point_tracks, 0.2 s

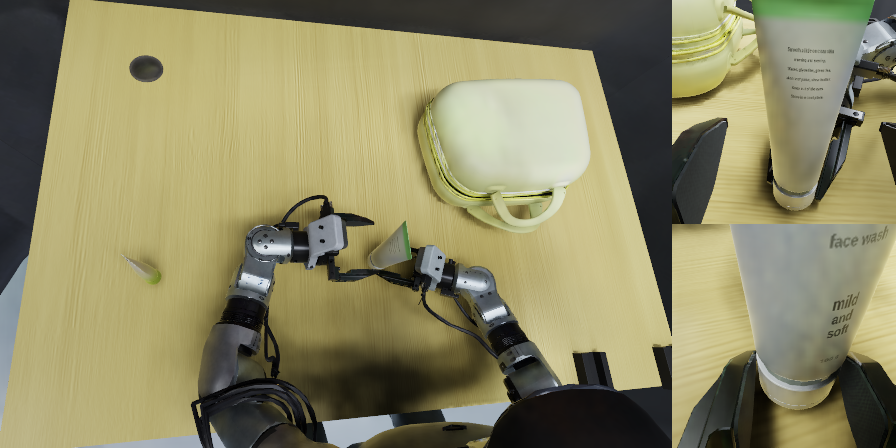R 83 68 740, -95 -22 20, 28 -90 33, 37. L 55 38 644, 96 3 29, 6 95 -30, 75. Camera 715, 19 -28 -94
0: (446.1, 276.4, 0.716)
1: (377.1, 275.0, 0.730)
2: (384.5, 246.3, 0.749)
10: (297.0, 246.8, 0.610)
11: (372.9, 276.7, 0.630)
12: (367.7, 219.6, 0.658)

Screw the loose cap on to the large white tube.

0: (446.1, 276.4, 0.716)
1: (377.5, 273.3, 0.732)
2: (384.1, 247.9, 0.748)
10: (302.3, 243.3, 0.579)
11: (376.5, 275.9, 0.615)
12: (370.9, 221.4, 0.644)
